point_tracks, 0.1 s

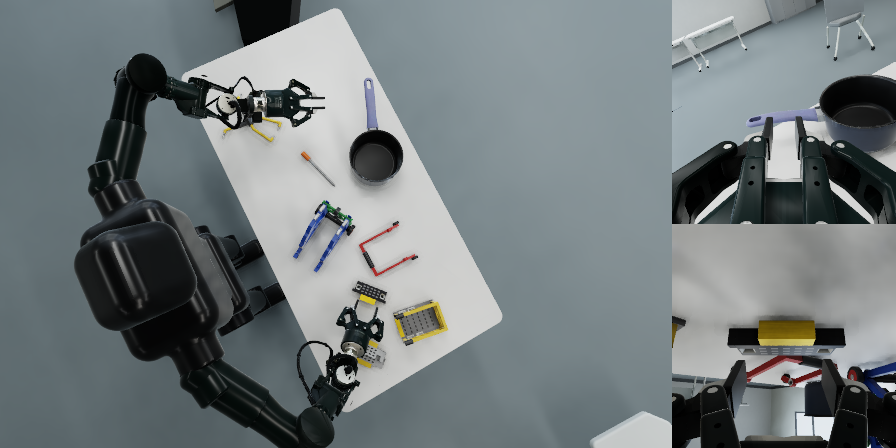R 93 254 1439, 28 -61 74, -93 -37 5, 60. L -45 -349 1358, 95 -9 30, 5 99 15, 24. Camera 1512, 0 -14 -99
0: (356.8, 337.9, 1.350)
1: (378.7, 311.9, 1.437)
2: (354.3, 302.1, 1.441)
10: (279.4, 103.7, 1.322)
11: (320.7, 110.9, 1.361)
12: (319.9, 95.3, 1.355)

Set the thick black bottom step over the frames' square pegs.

0: (356.8, 335.9, 1.363)
1: (378.5, 310.1, 1.450)
2: (354.1, 300.3, 1.453)
10: (279.3, 103.6, 1.322)
11: (320.6, 110.9, 1.362)
12: (319.9, 95.3, 1.355)
